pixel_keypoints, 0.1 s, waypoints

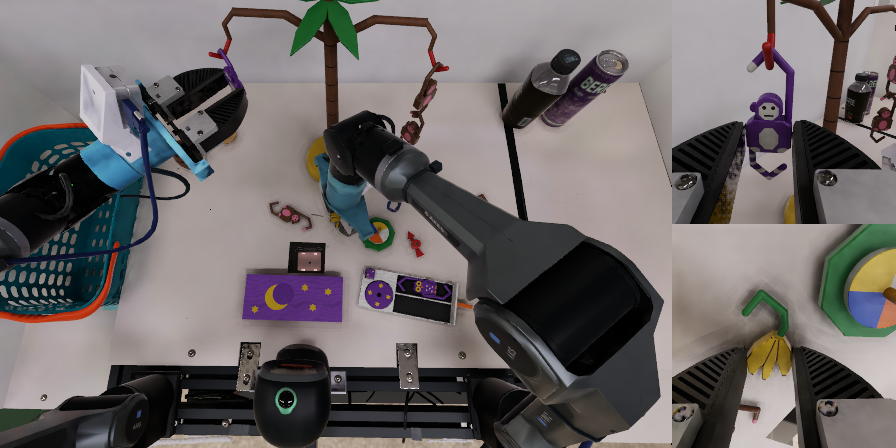R 5 -14 592, -8 34 94, 50 83 -25, 30. L -143 -178 404, 75 -62 21, 66 72 -21, 30. Camera 583, -1 -28 -96

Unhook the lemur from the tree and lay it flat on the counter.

R509449500497476499508503501 L308368469400307472380275470
